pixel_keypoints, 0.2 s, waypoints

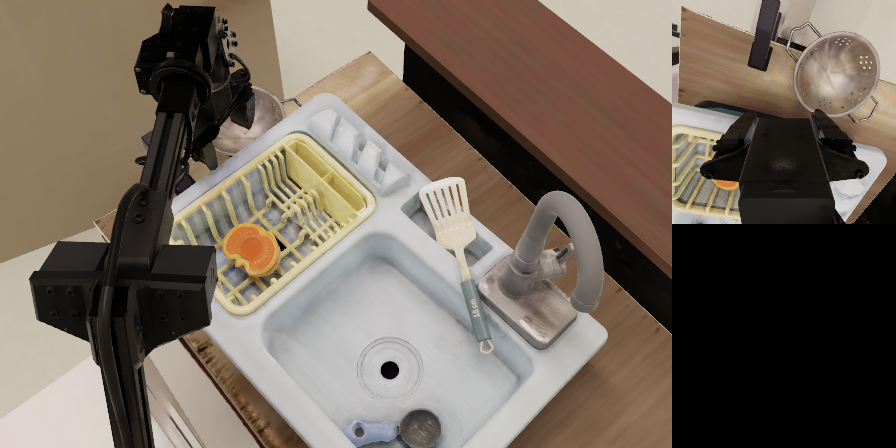R -116 -89 786, 0 48 88, 54 -74 40, 55. Camera 746, 0 -48 -88

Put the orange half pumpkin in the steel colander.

R384262458369427456418348465
